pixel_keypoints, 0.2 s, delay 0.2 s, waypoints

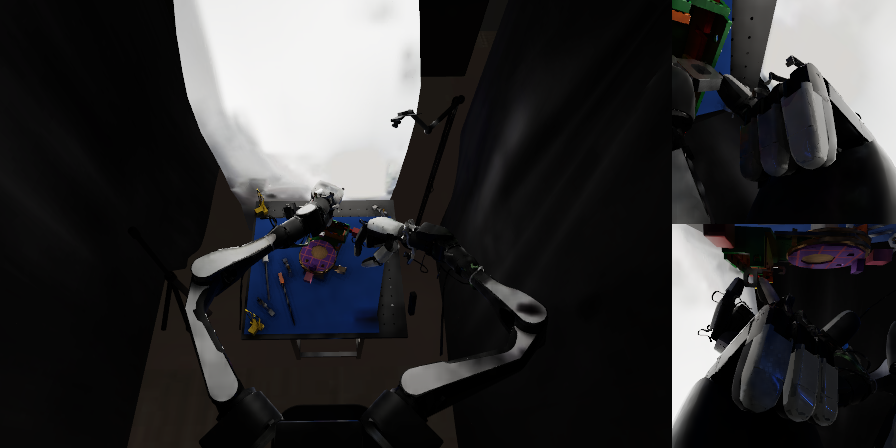R 72 96 1164, -83 54 -11, 52 69 -50, 20, tips 47 98 65, 49 50 71, 27 75 4, 40 74 -11, 54 71 -26. L -30 -17 1293, 39 60 70, 32 -80 51, 21, tips 30 -98 70, 28 -53 73, 13 -73 13, 26 -76 -3, 41 -77 -15. Camera 1206, 0 -53 -85

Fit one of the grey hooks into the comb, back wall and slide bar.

R559515500520541502530559498t500499500i500501500 L475455499494481503488502497t499495501i500503501m500500500
